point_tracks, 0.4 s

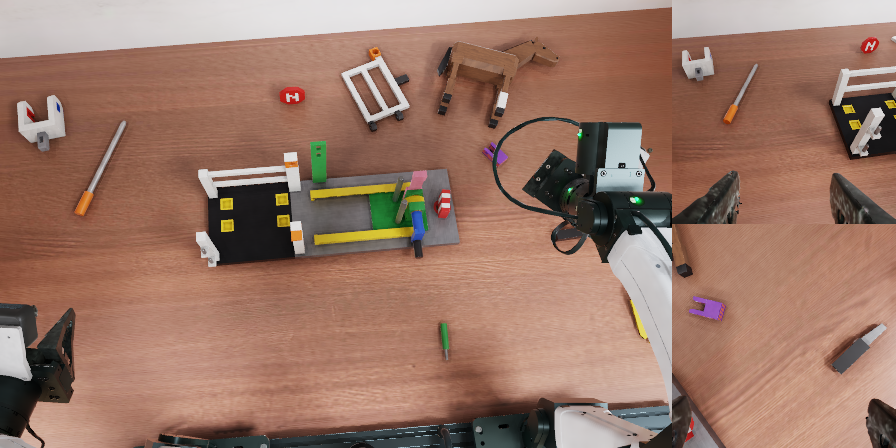R 337 -46 807, 19 -17 97, 81 59 -6, 83. L -336 110 650, 5 -69 72, 100 6 -1, 40. Camera 910, 1 -33 -94
0: (588.6, 203.2, 0.691)
1: (538.8, 171.8, 0.810)
2: (597.9, 213.3, 0.804)
10: (-1.0, 414.2, 0.564)
11: (74.4, 319.7, 0.650)
12: (23.3, 316.3, 0.650)

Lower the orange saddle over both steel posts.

0: (633.9, 186.7, 0.692)
1: (581.9, 165.2, 0.817)
2: (633.9, 217.0, 0.803)
10: (-1.0, 414.0, 0.564)
11: (74.4, 319.5, 0.650)
12: (23.4, 316.1, 0.650)
